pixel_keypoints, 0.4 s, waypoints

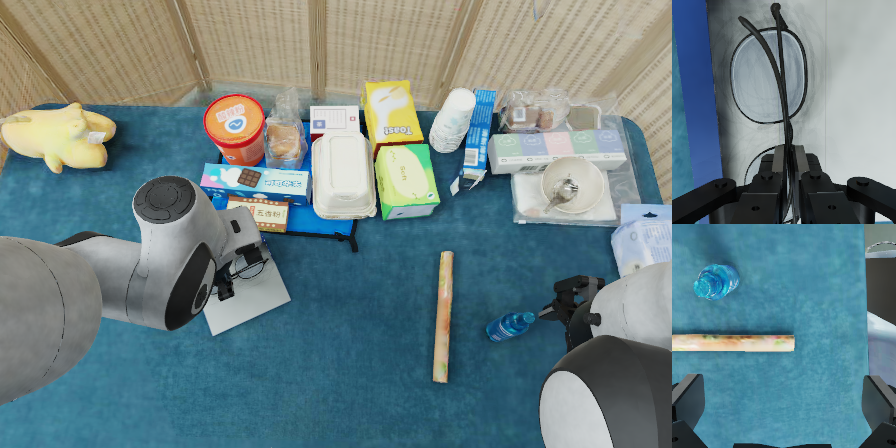R 254 155 522, -5 41 91, -14 90 -41, 85. L -205 97 811, -3 39 92, 41 85 -34, 4. Camera 840, 2 -37 -93

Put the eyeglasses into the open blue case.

L371544513389580513386567511
